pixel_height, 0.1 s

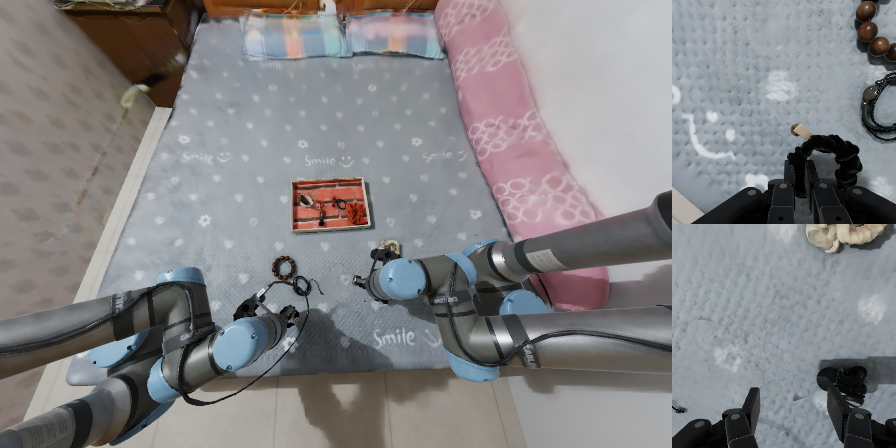R 133 674 25, 0 100 0, 96 0 -27, 60. L -154 686 -84, 0 100 0, 67 0 74, 12. Camera 766, 2 94 35, 100 -2 0

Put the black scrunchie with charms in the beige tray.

R386295076500505500499 L283322080500500500488
